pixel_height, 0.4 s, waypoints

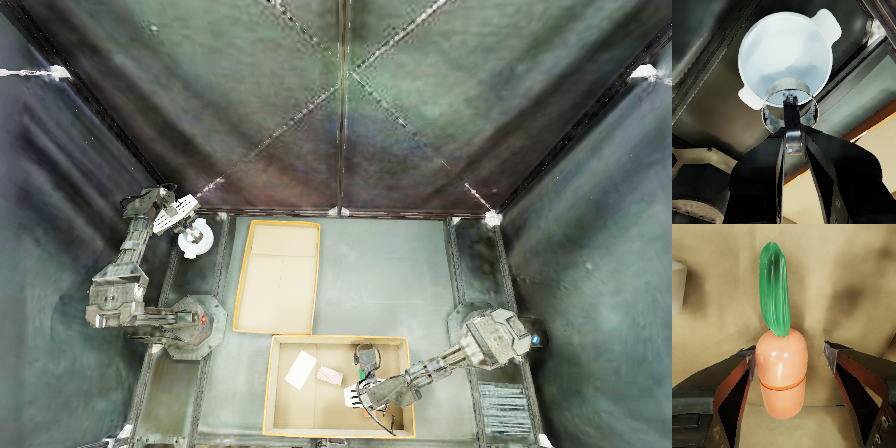R 105 1104 -22, 2 100 1, 99 -2 15, 55. L -484 975 462, 1 100 -1, 71 1 71, 7. Camera 1136, 0 90 45, 100 -1 0

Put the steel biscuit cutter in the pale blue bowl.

R371394141500501502501 L188231106502471500493
